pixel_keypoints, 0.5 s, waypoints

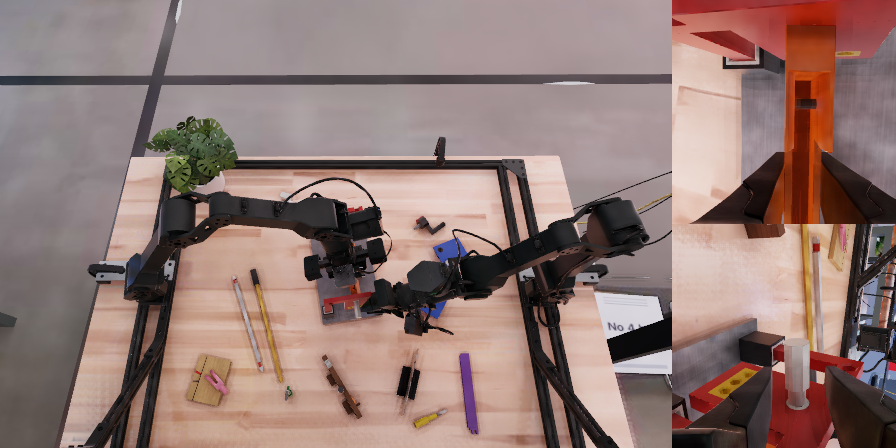R 69 182 936, -84 35 41, -52 -30 -80, 24. L 39 119 1001, 28 60 75, -95 26 16, 14. Camera 1029, -1 -43 -90

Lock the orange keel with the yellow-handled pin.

R576618401537658419519647424 L502534500513579499521575501
